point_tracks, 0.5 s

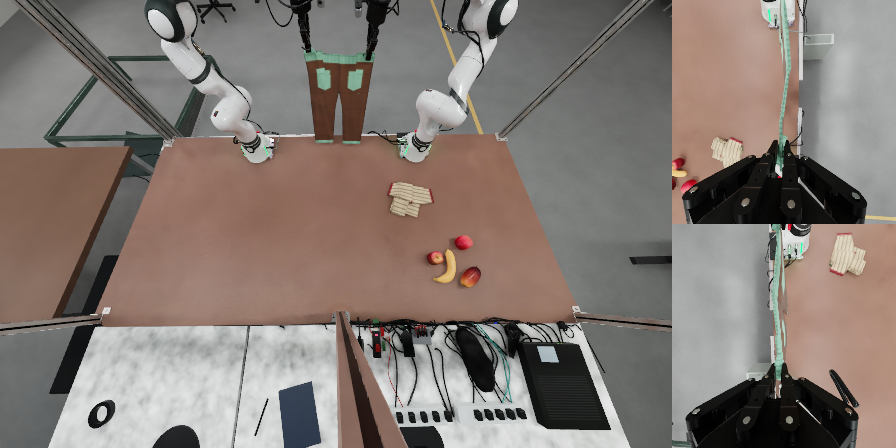R -119 -755 804, 7 35 93, 2 93 -35, 11. L 144 -746 833, -7 36 93, -2 -93 36, 13. Camera 1040, 0 -35 -94
0: (301.4, 7.5, 0.692)
1: (308.3, 45.4, 0.809)
2: (308.1, 49.8, 0.798)
10: (375.6, 18.4, 0.722)
11: (368.1, 53.5, 0.839)
12: (368.8, 58.0, 0.827)

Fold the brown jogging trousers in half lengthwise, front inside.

0: (303.1, 7.8, 0.691)
1: (309.5, 46.4, 0.807)
2: (309.4, 49.2, 0.800)
10: (376.0, 16.4, 0.717)
11: (368.4, 52.4, 0.833)
12: (368.8, 55.3, 0.826)
